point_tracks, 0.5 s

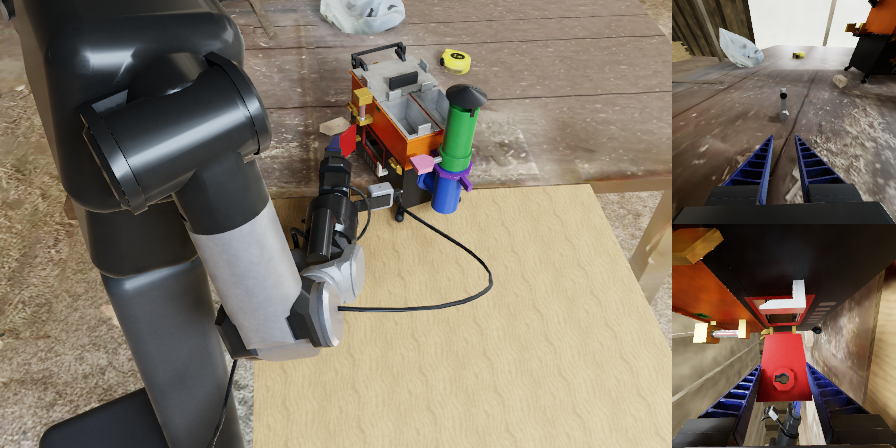R 3 -135 1239, 13 -72 68, 0 69 73, 62. L -291 -272 1454, 86 -11 50, 44 65 -62, 34. Camera 895, 0 -69 -73
0: (328.8, 196.5, 1.157)
1: (337.6, 135.3, 1.209)
2: (337.5, 168.7, 1.268)
10: (150.0, 101.7, 1.395)
11: (208.2, 107.4, 1.438)
12: (200.6, 94.6, 1.471)

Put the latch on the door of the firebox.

0: (328.8, 196.4, 1.157)
1: (337.6, 137.5, 1.213)
2: (337.5, 166.6, 1.264)
10: (169.6, 101.5, 1.412)
11: (226.4, 105.9, 1.456)
12: (218.3, 93.7, 1.488)
